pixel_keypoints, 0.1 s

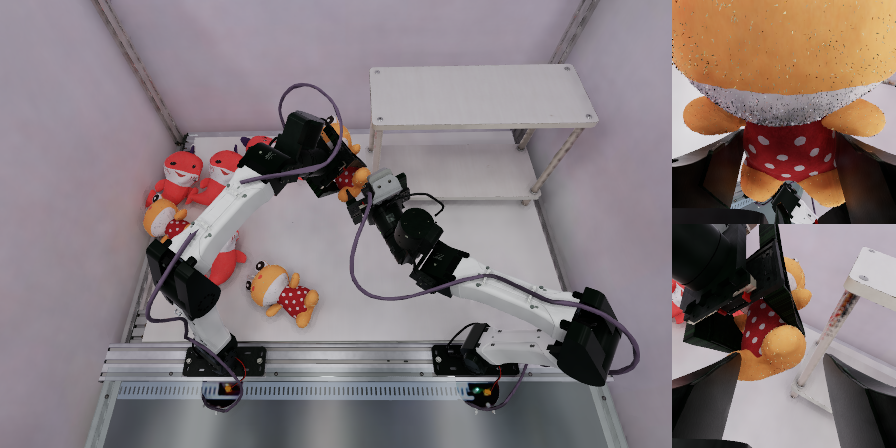R 65 -86 793, -42 -82 40, 88 -47 -2, 77. L 27 -116 852, 52 -16 84, 65 -57 -51, 78. Camera 958, -3 -50 -86

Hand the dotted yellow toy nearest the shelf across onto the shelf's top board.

R554501510508448507545419512 L483428500519412512503436488
